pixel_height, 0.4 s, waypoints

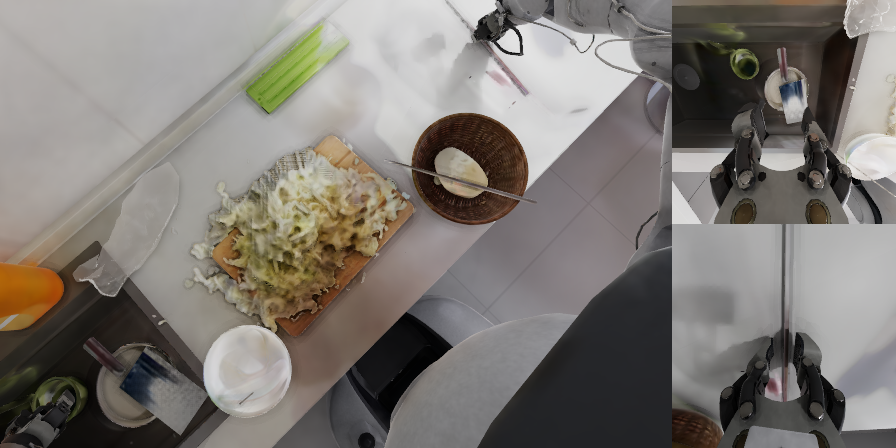R 322 853 599, -18 95 25, 82 0 57, 28. L -455 732 -159, -26 93 27, 72 0 69, 48. Camera 1064, 0 98 20, 100 0 0

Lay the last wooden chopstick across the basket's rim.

R479036204500500500499 L053410331500500500501
